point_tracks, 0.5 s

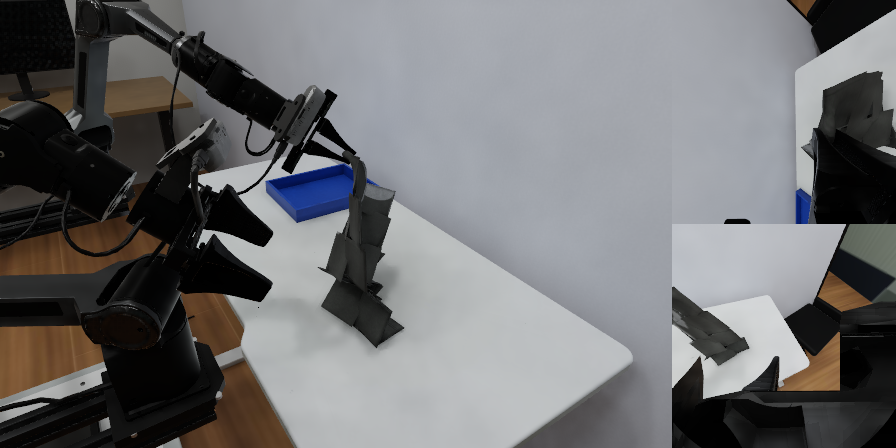R -81 34 457, 81 49 33, 10 43 -90, 100. L 16 -113 732, 85 49 21, -52 85 11, 12. Camera 602, 0 -87 -50
0: (146.4, 196.8, 0.418)
1: (260.0, 231.1, 0.511)
2: (253.5, 289.3, 0.403)
10: (281.8, 115.5, 0.706)
11: (340.8, 163.2, 0.734)
12: (350.7, 146.6, 0.730)

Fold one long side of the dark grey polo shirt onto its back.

0: (148.9, 195.8, 0.413)
1: (268.2, 234.1, 0.497)
2: (249.3, 295.8, 0.389)
10: (283.2, 73.5, 0.664)
11: (353.2, 110.0, 0.646)
12: (358.3, 96.6, 0.640)
